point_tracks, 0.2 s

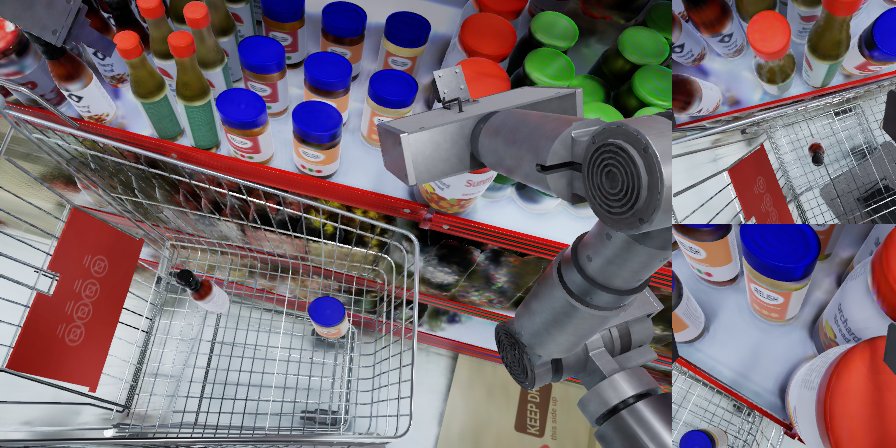R 105 -116 502, -14 -31 94, 96 -26 6, 80. L -264 -194 439, 16 1 99, 88 46 -14, 80. Camera 562, 6 -43 -90
0: (475.7, 132.8, 0.389)
1: (386.8, 131.1, 0.499)
2: (471.2, 109.6, 0.505)
10: (-59.1, -47.4, 0.320)
11: (107.7, 47.2, 0.432)
12: (27.3, 7.4, 0.446)

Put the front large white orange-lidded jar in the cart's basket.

0: (514.7, 162.3, 0.373)
1: (423.5, 138.6, 0.484)
2: (515.1, 133.0, 0.485)
10: (-58.6, -47.2, 0.321)
11: (107.7, 47.2, 0.432)
12: (27.7, 7.6, 0.446)
